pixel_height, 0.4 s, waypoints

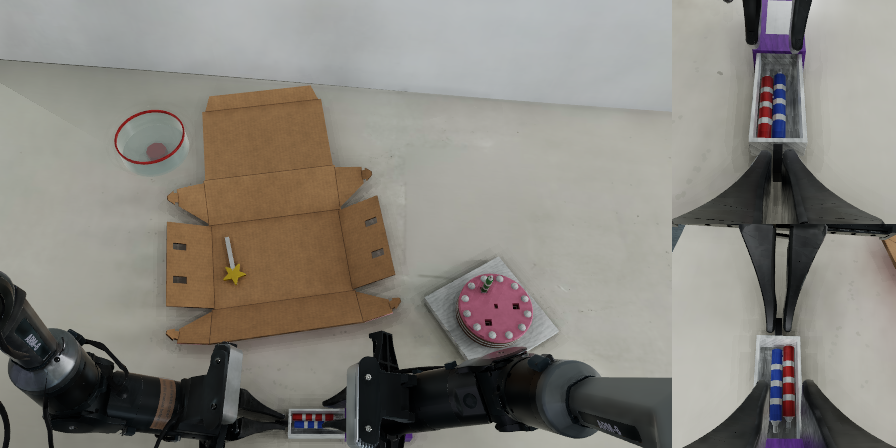R -1 657 137, -74 67 4, 1 -5 100, 15. L -76 688 134, 80 60 0, 0 0 -100, 5. Camera 713, 0 86 51, 100 0 0

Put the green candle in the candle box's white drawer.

R368382081549496476502 L273422025500500500496
